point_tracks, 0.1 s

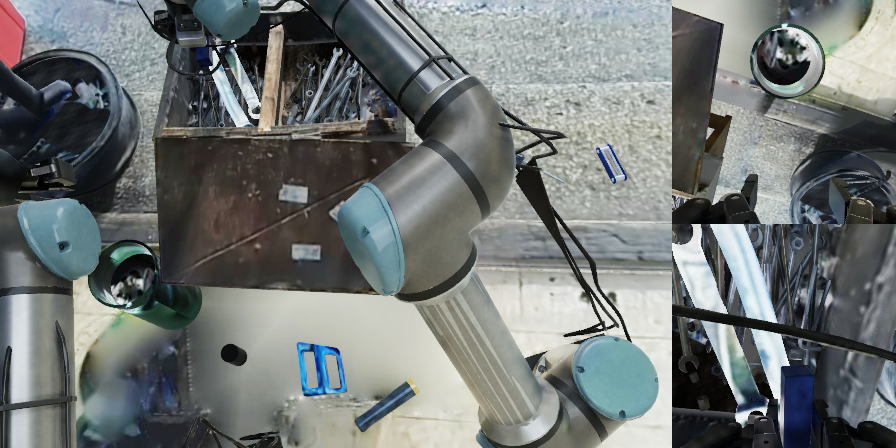R -240 -328 997, -7 19 98, -99 9 -9, 31. L -411 -51 785, 4 3 100, -97 24 3, 61. Camera 1064, -13 -36 -93
0: (191.2, 3.6, 0.880)
1: (217.7, 41.6, 1.000)
2: (188.9, 43.4, 0.995)
10: (-9.2, 178.5, 0.665)
11: (19.8, 194.9, 0.787)
12: (74.2, 181.0, 0.784)

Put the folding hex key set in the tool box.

0: (186.5, -5.8, 0.862)
1: (213.9, 34.1, 0.981)
2: (184.8, 35.9, 0.976)
10: (-9.3, 178.5, 0.665)
11: (19.5, 194.9, 0.787)
12: (74.6, 181.0, 0.784)
